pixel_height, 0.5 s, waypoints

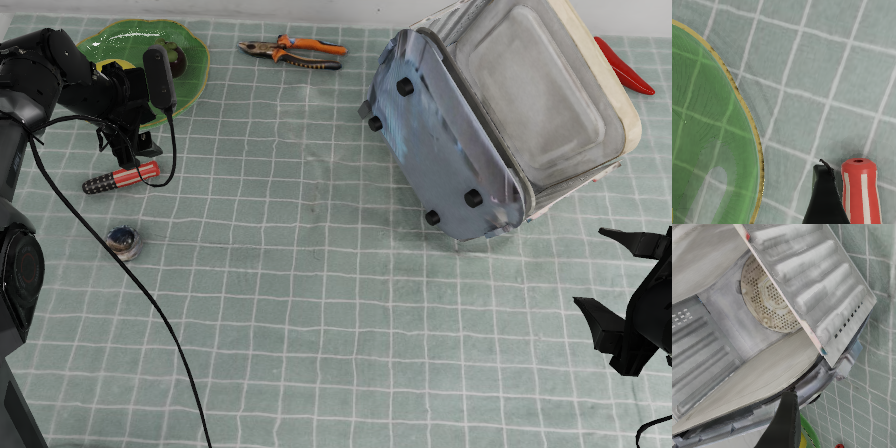R 269 533 241, -24 61 75, -22 72 -66, 71. L -261 649 504, 20 93 30, 24 25 -94, 48. Camera 759, 0 87 48, 100 0 0

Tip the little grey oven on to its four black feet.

R589251237491512527499 L189112165510514493501
